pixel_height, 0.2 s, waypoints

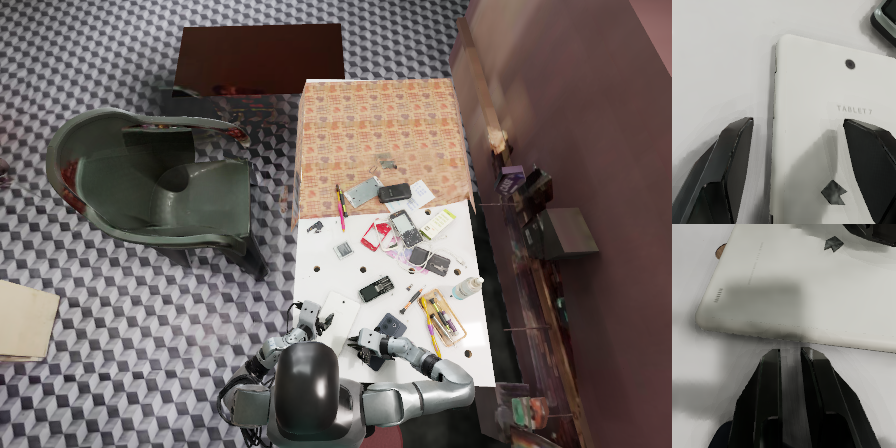R 58 1112 76, -83 54 13, 25 14 96, 9. L -27 1104 164, 48 63 61, 87 -27 -41, 52. Camera 1122, 1 92 39, 100 -1 0

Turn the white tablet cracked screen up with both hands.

R352341008500501498499 L325314016499501500501
